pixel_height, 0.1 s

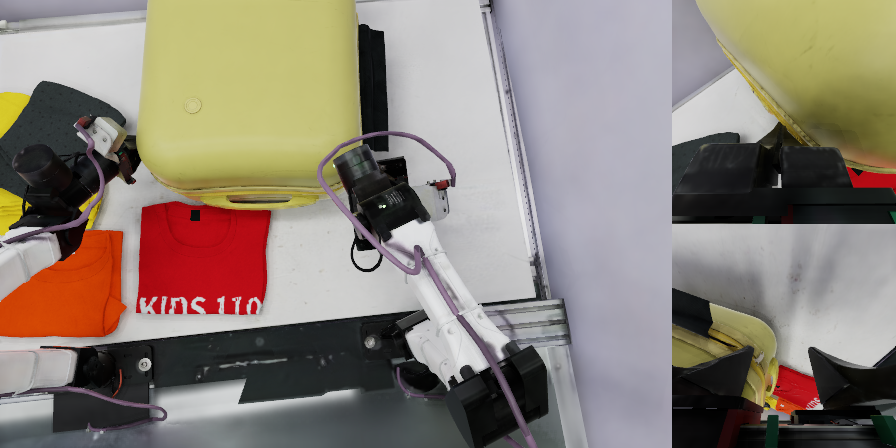R 48 775 194, 14 93 34, 15 32 -94, 88. L -356 769 317, 57 26 78, 79 11 -61, 0. Camera 885, 0 98 20, 100 0 0

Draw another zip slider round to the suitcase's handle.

R343204105499487505501 L160148114497509497500
